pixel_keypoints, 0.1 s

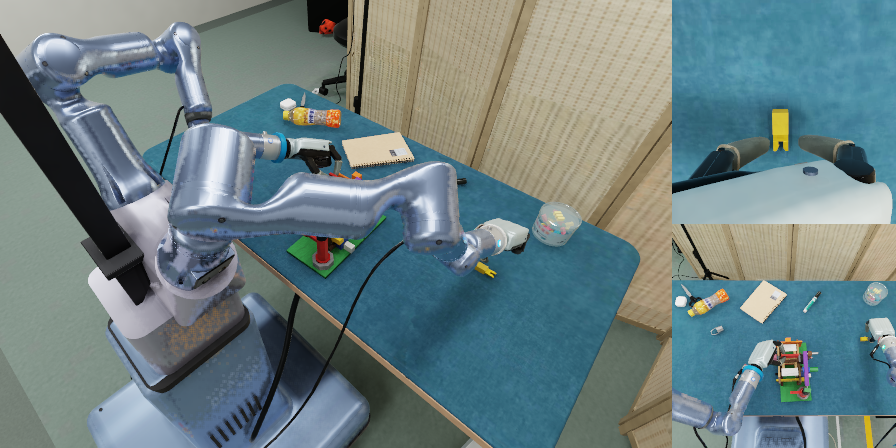R 364 75 915, -3 65 76, 66 -55 50, 25, tips -6 72 133, -4 121 140, -12 86 85, -30 85 81, -49 91 78. L -6 -113 955, 56 82 11, 65 -52 56, 6, tips -8 79 131, -6 112 138, 5 86 86, 23 87 81, 41 93 79. Camera 780, 0 -68 -73

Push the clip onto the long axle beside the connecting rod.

R665508519642565515653546519t500500500i500500500m500500500 L470372500500430498495435502t500500500i500500500r500500500
